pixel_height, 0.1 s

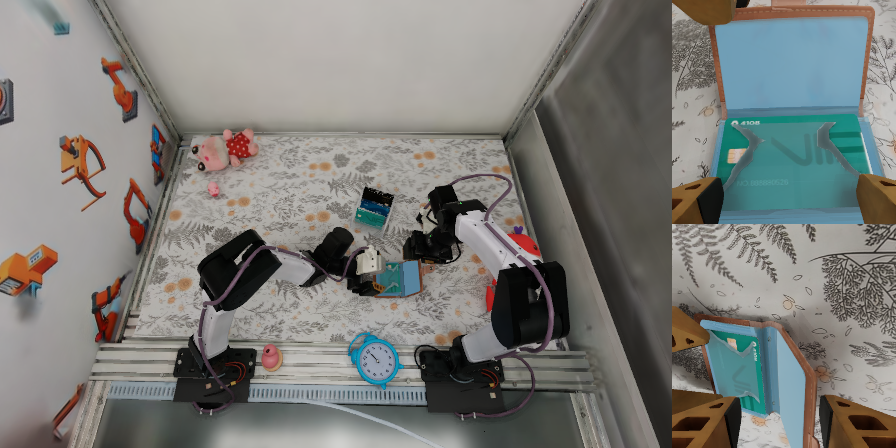R 203 868 374, -30 95 -1, 95 30 -4, 40. L 111 920 347, 88 48 -3, -4 1 -100, 66. Camera 946, -1 87 48, 100 1 0

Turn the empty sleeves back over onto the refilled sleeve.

R414258082500500504500 L380275025500499501501
